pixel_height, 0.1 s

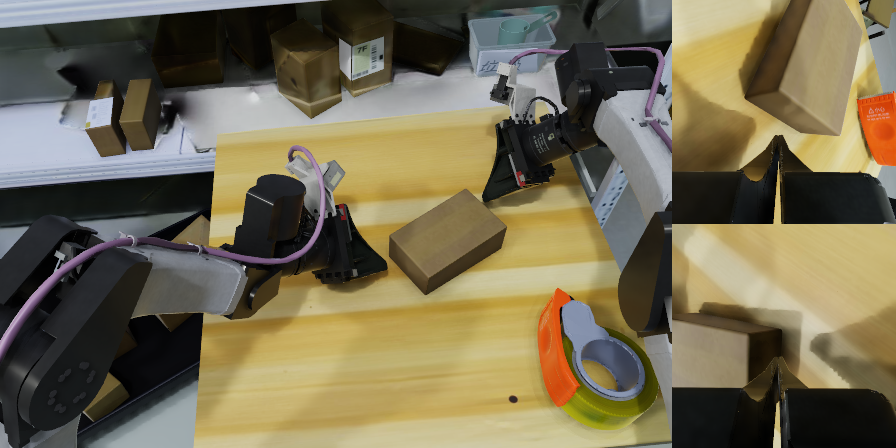R 193 656 530, -68 71 20, 69 52 49, 0. L 21 658 414, 77 45 46, 63 -68 -38, 0. Camera 794, -5 81 59, 100 6 0

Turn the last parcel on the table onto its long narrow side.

R483198130496500500500 L385255131502498501501
